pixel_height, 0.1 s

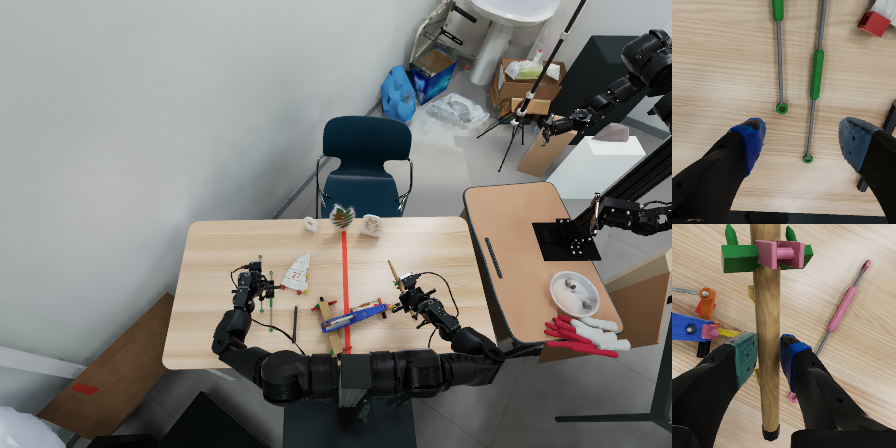R 253 1216 403, -22 83 51, 89 -3 45, 13. L -262 1236 408, -1 99 10, 99 0 11, 49. Camera 1329, 1 87 50, 100 -1 0

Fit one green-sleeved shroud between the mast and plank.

R400296122507487509487 L261295093500500500501
